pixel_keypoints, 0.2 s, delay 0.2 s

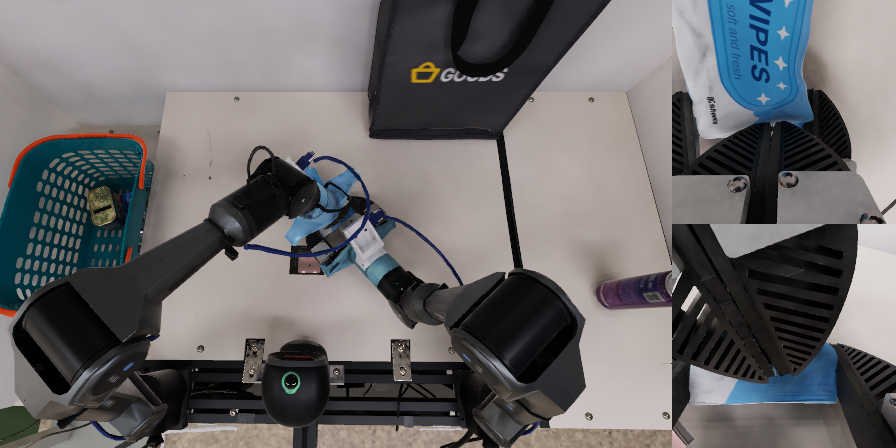R -8 -15 705, -55 -59 58, 80 -58 17, 84. L 3 -18 669, 28 11 95, 70 -70 -12, 0. Camera 702, -1 -28 -96

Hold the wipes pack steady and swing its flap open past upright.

R532546500478508501514470499 L473461504498472503492483503
